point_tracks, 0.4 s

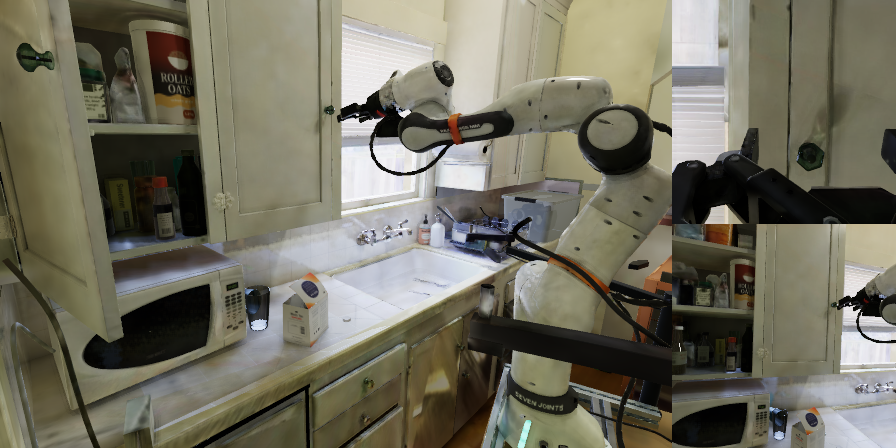R 39 -324 1094, -63 10 77, -75 17 -64, 88. Camera 632, 0 -97 -24
0: (376.5, 106.3, 1.001)
1: (361.0, 120.3, 1.128)
2: (335.6, 119.6, 1.059)

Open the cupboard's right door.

0: (373.9, 95.1, 1.004)
1: (358.1, 106.9, 1.130)
2: (332.5, 104.7, 1.061)
